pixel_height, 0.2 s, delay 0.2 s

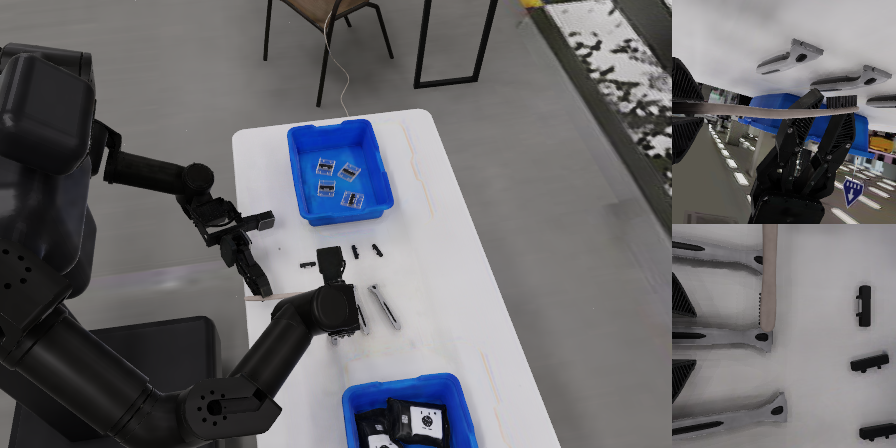R -11 1133 569, -6 92 38, 98 -1 18, 29. L -161 1092 612, 55 10 -83, 25 -97 5, 10. Camera 1163, 0 81 59, 100 0 0

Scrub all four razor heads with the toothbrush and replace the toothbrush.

R332322018499500501501 L269293072499498498490
